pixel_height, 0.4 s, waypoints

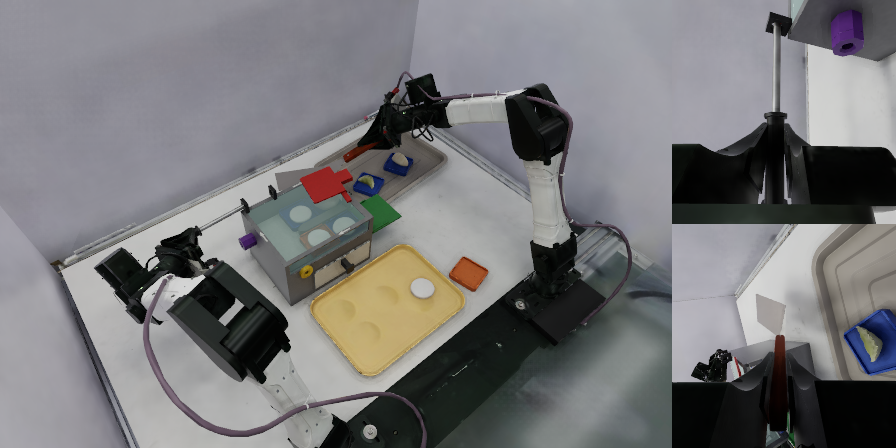R 74 752 927, -86 47 19, 50 86 11, 12. L -303 727 588, 43 14 89, 20 95 -24, 18. Camera 903, 0 76 65, 100 0 0

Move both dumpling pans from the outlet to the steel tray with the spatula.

R319158119503499505488 L193237177500500500482
